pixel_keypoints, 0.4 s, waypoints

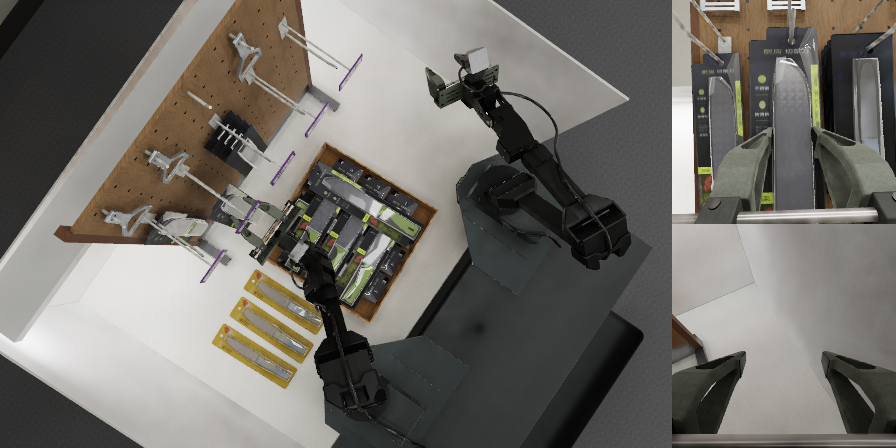R 247 -362 1184, -41 -69 60, 89 -44 12, 69. L -195 -27 1080, -73 -55 -40, 58 -81 4, 38. Camera 1436, 0 -5 -100

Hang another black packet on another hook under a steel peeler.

R637307500 L434509503392457499387468501
